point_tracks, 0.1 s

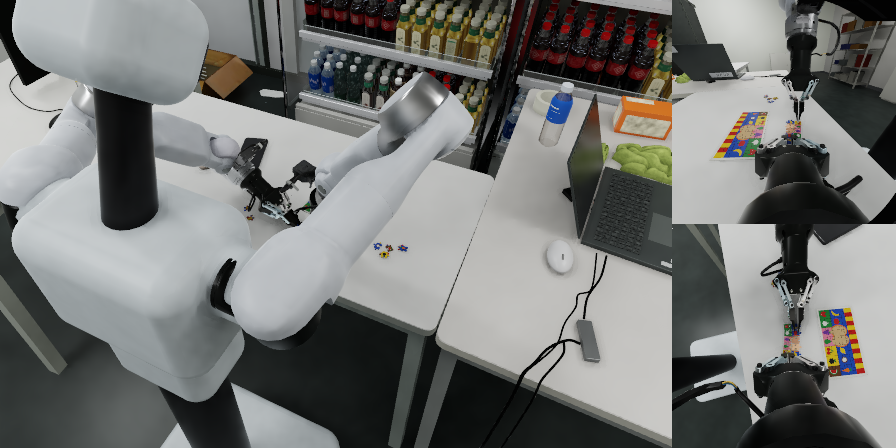R -64 46 1309, -20 55 81, 63 -55 54, 3. L -98 8 1353, 71 71 0, -58 58 -57, 8. Camera 978, 0 -70 -71
0: (319.4, 215.5, 1.212)
1: (308.2, 244.5, 1.302)
2: (314.0, 239.4, 1.315)
10: (267.6, 195.1, 1.354)
11: (296.1, 230.0, 1.345)
12: (302.7, 223.8, 1.361)

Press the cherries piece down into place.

0: (325.8, 210.6, 1.203)
1: (314.7, 241.5, 1.293)
2: (326.2, 232.6, 1.312)
